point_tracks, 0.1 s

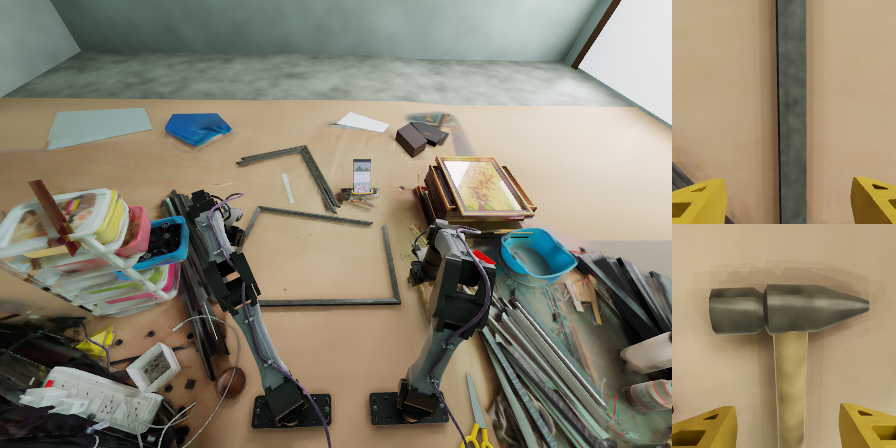R 292 198 890, -1 71 71, 99 -7 9, 41. L -371 57 954, 1 35 94, 98 16 -7, 51. Camera 850, 3 -65 -76
0: (433.2, 261.5, 0.805)
1: (414.6, 284.2, 0.887)
2: (432.2, 282.6, 0.892)
10: (218.1, 228.6, 0.842)
11: (241.8, 241.6, 0.952)
12: (222.9, 238.3, 0.957)

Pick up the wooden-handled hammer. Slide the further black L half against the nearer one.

0: (433.9, 262.2, 0.804)
1: (415.3, 285.7, 0.883)
2: (432.9, 284.2, 0.889)
10: (218.6, 230.1, 0.846)
11: (242.6, 243.0, 0.954)
12: (224.2, 240.0, 0.961)
